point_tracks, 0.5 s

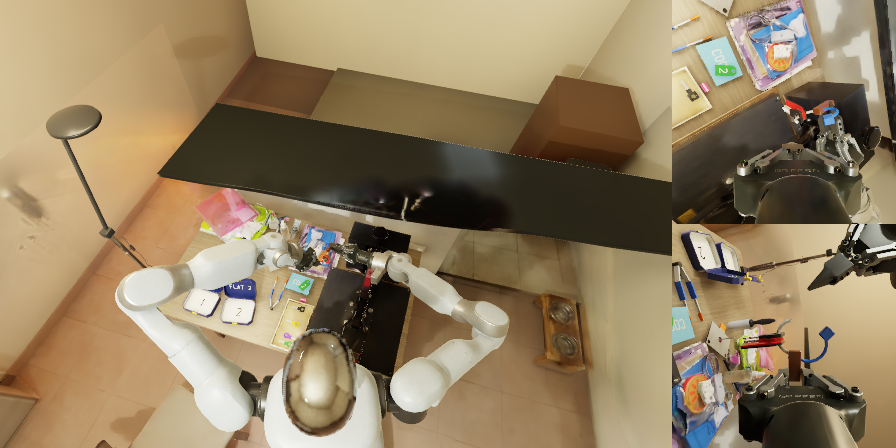R -20 93 1330, -90 -27 35, -6 -72 -70, 17. L -62 151 1240, 45 24 86, 56 -82 -6, 0. Camera 1455, 1 -56 -83
0: (358.1, 255.6, 1.287)
1: (331.5, 249.6, 1.343)
2: (330.9, 243.6, 1.317)
10: (303.1, 258.8, 1.137)
11: (321.3, 261.4, 1.240)
12: (318.4, 265.7, 1.241)

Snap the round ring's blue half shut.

0: (360.1, 260.6, 1.260)
1: (330.6, 256.0, 1.292)
2: (330.4, 252.8, 1.277)
10: (294.4, 250.1, 1.131)
11: (318.0, 255.9, 1.219)
12: (315.9, 260.9, 1.217)
